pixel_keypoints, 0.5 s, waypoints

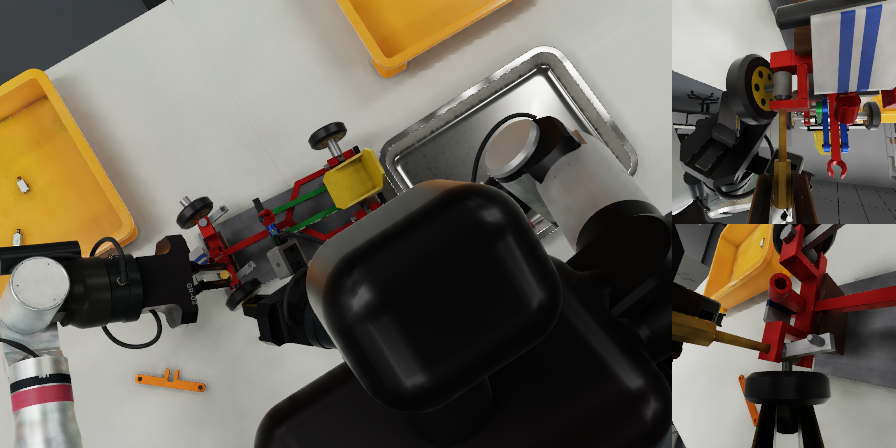R -113 118 1195, -81 -5 58, 56 -35 75, 14. L -158 71 1125, 85 -8 52, -20 -96 17, 12. Camera 1285, 0 -18 -98

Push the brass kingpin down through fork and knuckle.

R489637500417627504426618496 L298595505383568504385589506
